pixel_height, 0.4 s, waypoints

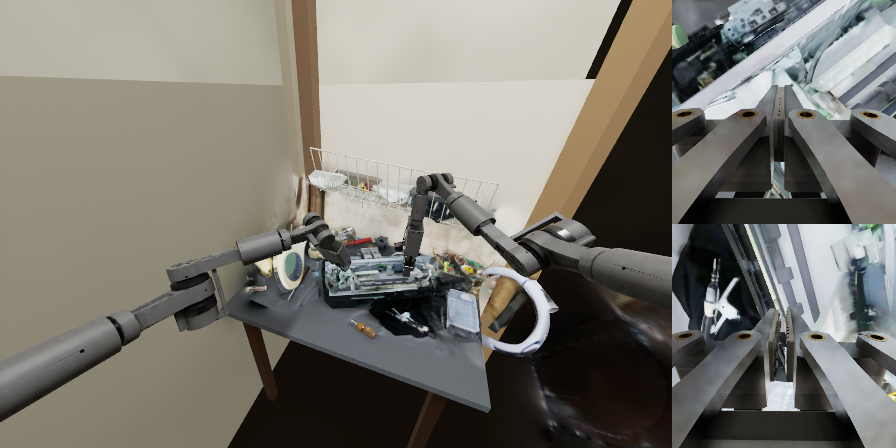R 243 549 610, 0 100 0, 26 0 96, 5. L 28 569 654, 29 86 42, 83 -1 -55, 0. Base. Camera 675, 0 50 87, 100 1 0

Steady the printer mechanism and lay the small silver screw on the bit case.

R407270133500500500496 L344268106500500501500 B500500500
